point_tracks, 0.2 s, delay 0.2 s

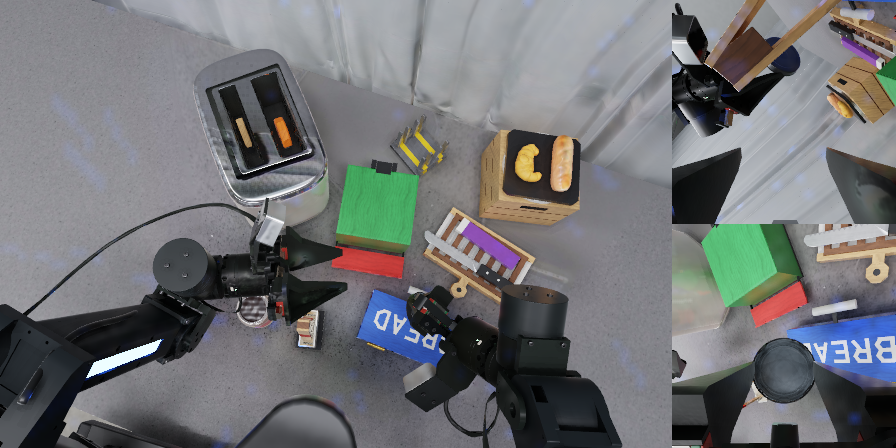R 127 123 614, -38 -17 91, 69 60 40, 53. L 0 60 581, 100 -7 4, -7 -49 87, 73. Camera 797, 0 -26 -97
0: (488.0, 349.6, 0.505)
1: (411.6, 298.5, 0.599)
2: (443.6, 326.0, 0.629)
10: (244.0, 276.5, 0.576)
11: (333.8, 250.5, 0.622)
12: (338.8, 292.5, 0.541)

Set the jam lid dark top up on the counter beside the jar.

0: (488.0, 325.9, 0.508)
1: (406.0, 288.1, 0.593)
2: (414.9, 303.4, 0.609)
10: (244.0, 276.5, 0.576)
11: (333.8, 250.5, 0.622)
12: (338.9, 292.6, 0.540)
